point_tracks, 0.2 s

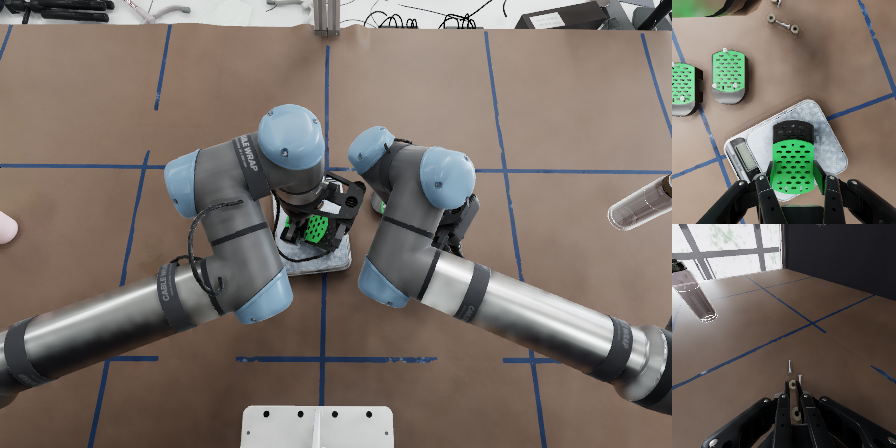R 235 70 767, 59 60 54, -54 79 -28, 13. L -57 -3 761, -1 34 94, -35 88 -32, 60. Camera 786, 1 -33 -94
0: (428.5, 222.9, 0.702)
1: (461.3, 253.1, 0.772)
2: (453.7, 266.9, 0.762)
10: (302.0, 197.5, 0.648)
11: (298.5, 241.1, 0.748)
12: (314.0, 204.4, 0.774)

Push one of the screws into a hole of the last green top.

0: (443.9, 234.4, 0.709)
1: (475.1, 263.7, 0.778)
2: (467.3, 277.7, 0.769)
10: (312.8, 202.5, 0.647)
11: (308.9, 243.0, 0.749)
12: (322.2, 210.9, 0.771)
